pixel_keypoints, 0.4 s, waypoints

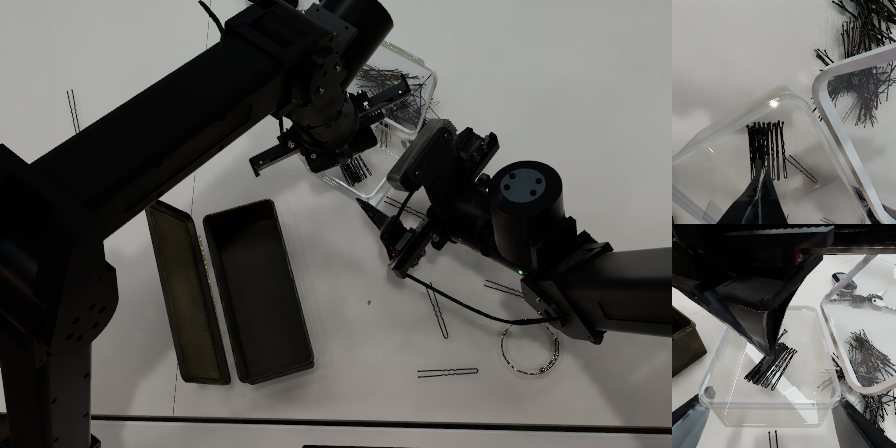R 56 -50 832, -72 -41 56, 60 -77 23, 78. L 11 -73 842, 20 26 94, 89 -44 -7, 1. Camera 844, -5 -32 -95

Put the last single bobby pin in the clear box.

R647498500533467504573392496 L479317461521377466491399467
